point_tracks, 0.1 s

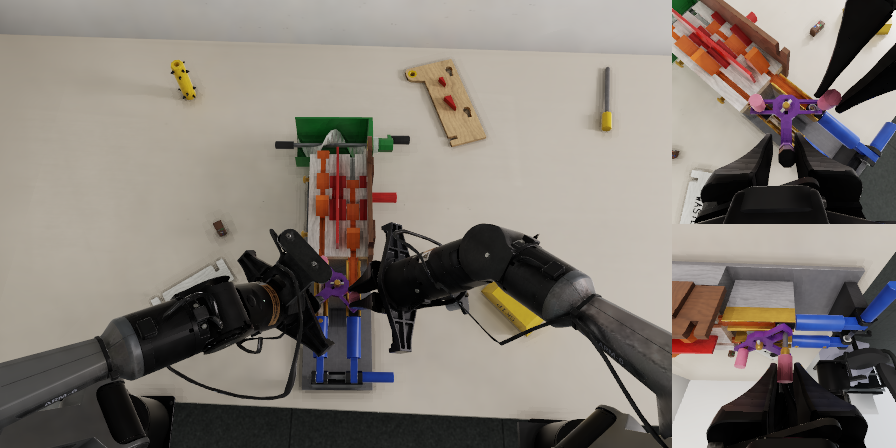R 33 99 707, -62 31 72, 1 92 -39, 15. L -38 99 720, 37 4 93, 66 70 -29, 21. Camera 840, -1 -38 -93
0: (426.4, 275.9, 0.620)
1: (360.3, 284.7, 0.713)
2: (361.0, 309.7, 0.700)
10: (265.9, 305.4, 0.608)
11: (318.2, 307.1, 0.714)
12: (299.1, 285.2, 0.726)

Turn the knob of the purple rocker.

0: (425.0, 275.8, 0.625)
1: (360.5, 287.7, 0.717)
2: (360.7, 302.0, 0.710)
10: (265.7, 305.4, 0.608)
11: (318.0, 306.9, 0.714)
12: (299.2, 285.2, 0.725)
